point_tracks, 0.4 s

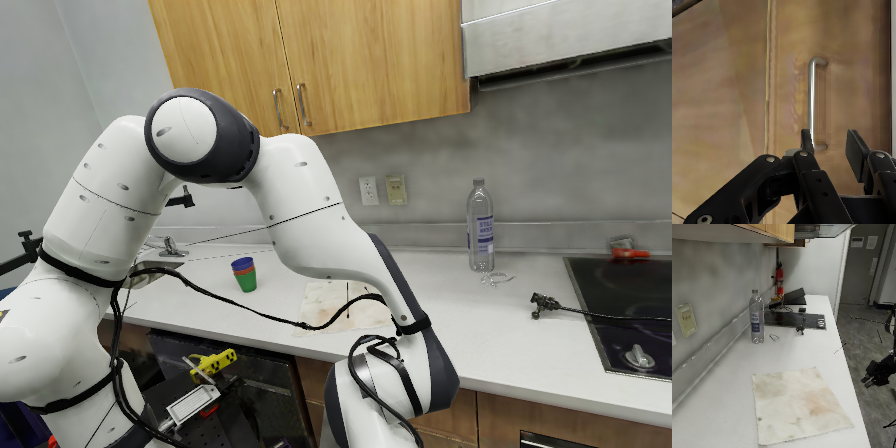R 86 389 695, 7 28 96, 12 -96 27, 30. Camera 542, -17 -94 -31
0: (380.6, 427.5, 0.580)
1: (376.0, 423.0, 0.689)
2: (378.1, 396.5, 0.702)

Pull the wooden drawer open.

0: (389.7, 434.3, 0.600)
1: (384.1, 427.0, 0.710)
2: (385.8, 401.3, 0.722)
